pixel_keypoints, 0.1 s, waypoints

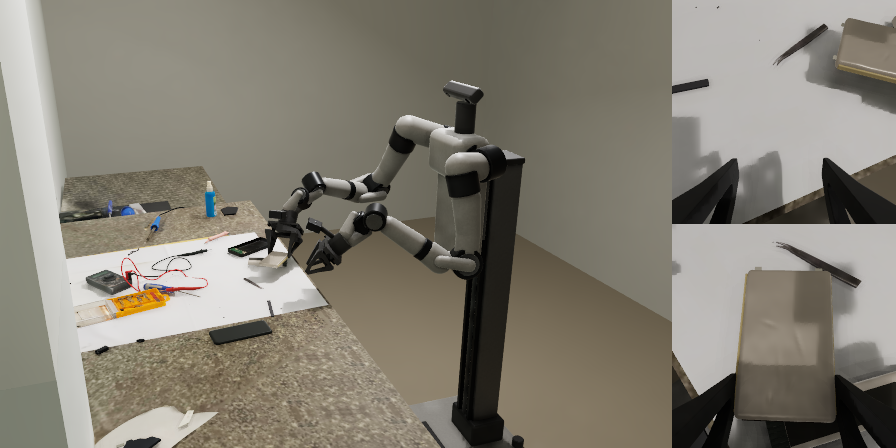R -172 88 1956, -20 91 -36, -95 -10 28, 60. L -74 121 1816, -77 59 24, 2 -35 94, 52. Base. Camera 807, 0 -94 -34

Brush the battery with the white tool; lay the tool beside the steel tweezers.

R448482523449535525429532523 L496518522465549518463561523 B500500500
